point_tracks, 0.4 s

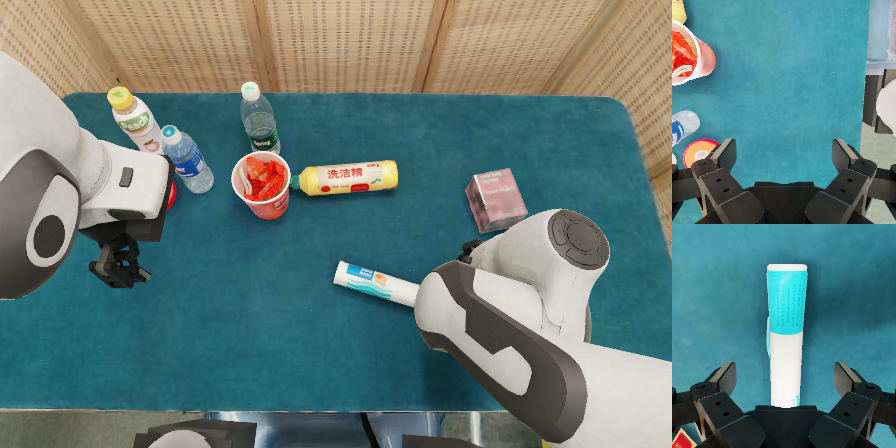R 199 117 756, -15 31 94, -30 89 -35, 85. L -254 26 595, 3 39 92, -4 92 -39, 85. Camera 861, 0 -37 -93
0: (483.7, 278.1, 0.643)
1: (457.1, 263.8, 0.774)
2: (444.6, 321.1, 0.738)
10: (103.3, 205.4, 0.484)
11: (141.0, 280.7, 0.574)
12: (156.9, 208.3, 0.615)

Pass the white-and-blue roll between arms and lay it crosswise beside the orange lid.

0: (479.7, 279.9, 0.659)
1: (453.6, 265.6, 0.789)
2: (441.3, 321.8, 0.753)
